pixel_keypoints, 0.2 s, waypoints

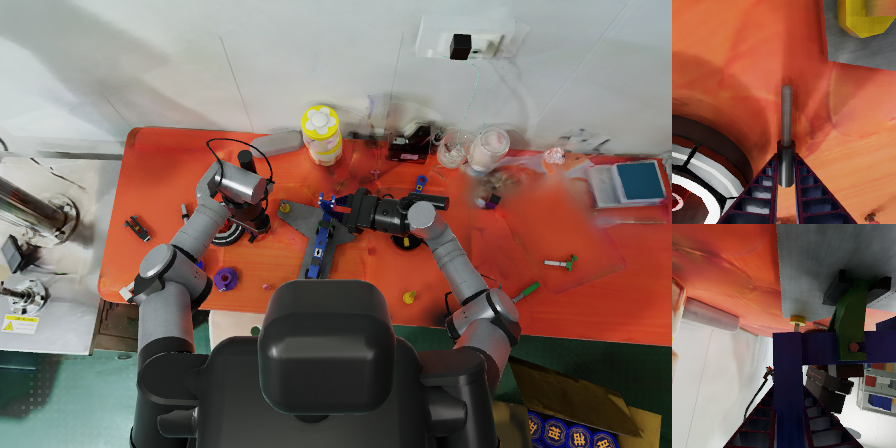R -21 -45 1213, -82 -15 56, -24 97 -10, 20. L -230 27 1284, 2 41 91, 89 40 -20, 15. Camera 1244, 0 -31 -95

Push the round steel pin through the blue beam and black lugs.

R530484500493469499491481501 L410485491422515493416511491
